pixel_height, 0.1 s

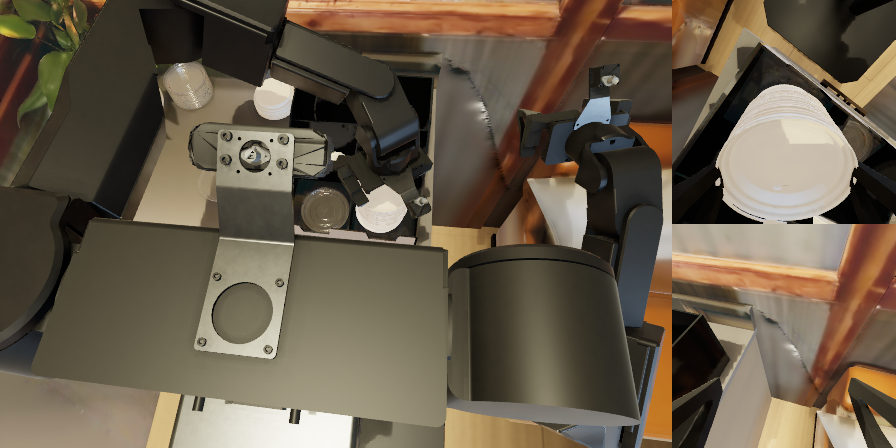R 298 557 421, -12 43 89, 99 0 14, 99. L 38 652 348, -1 100 0, -88 -1 -48, 89. Base. Camera 773, -6 92 40, 100 7 0

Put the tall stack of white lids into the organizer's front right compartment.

R554111215 L382185120501498500496 B500500500
